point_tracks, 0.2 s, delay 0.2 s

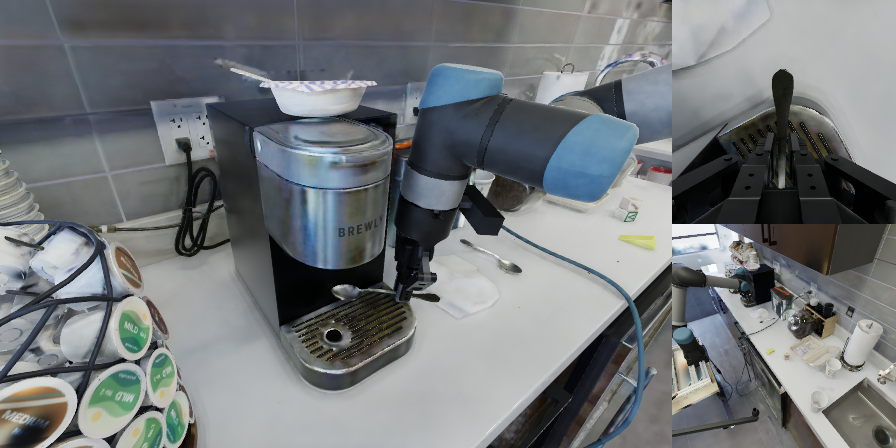R 102 95 492, -10 84 53, 5 54 -84, 11. Camera 411, 0 -87 -48
0: (422.9, 219.8, 0.428)
1: (401.3, 280.1, 0.504)
2: (405.8, 294.3, 0.479)

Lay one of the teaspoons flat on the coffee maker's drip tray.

0: (413.1, 233.7, 0.440)
1: (396.1, 293.7, 0.511)
2: (398.9, 303.1, 0.494)
